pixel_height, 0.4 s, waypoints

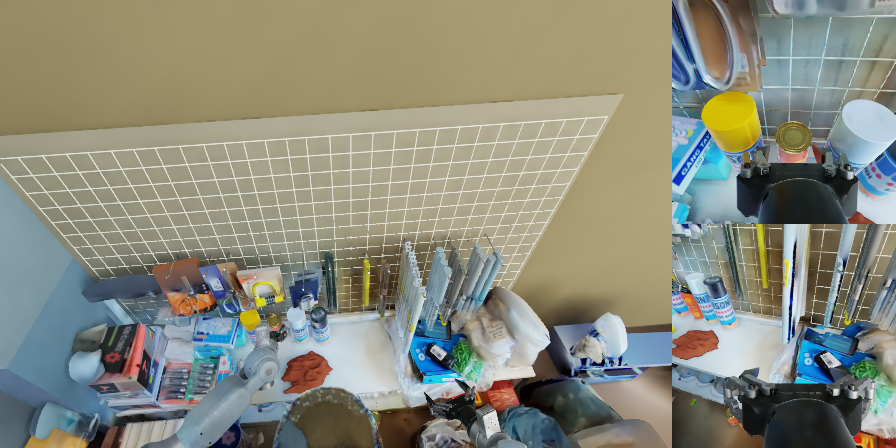R 275 1085 384, -29 56 77, 93 -1 36, 104. L -265 1147 622, -9 64 76, 99 0 11, 65. Camera 1283, -2 71 70, 100 3 0

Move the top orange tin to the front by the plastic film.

L275323124500500500499
